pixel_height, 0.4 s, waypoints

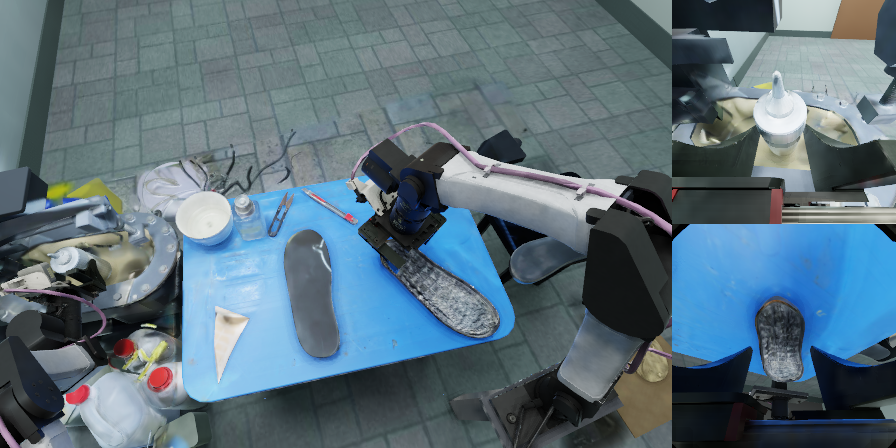R 142 639 279, -6 100 5, 72 1 70, 87. L -586 743 286, -34 1 94, 94 -2 34, 62. Camera 860, 0 88 47, 100 0 0

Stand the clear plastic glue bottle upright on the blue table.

L064261185511498501459
